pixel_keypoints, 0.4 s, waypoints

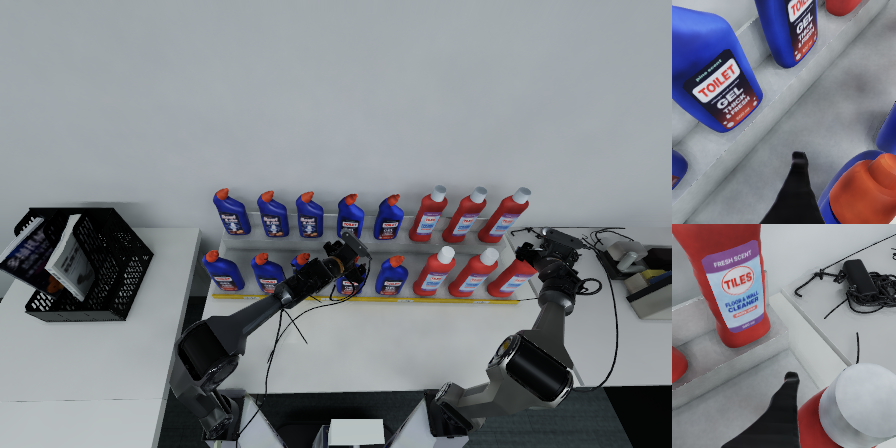R 588 90 821, 42 -15 89, 84 43 -33, 73. L 53 98 834, 43 -11 90, 68 70 -24, 66. Camera 947, 3 -62 -79

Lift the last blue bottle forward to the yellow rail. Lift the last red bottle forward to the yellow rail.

R719586407688554425729587412 L484586409519594412496552427
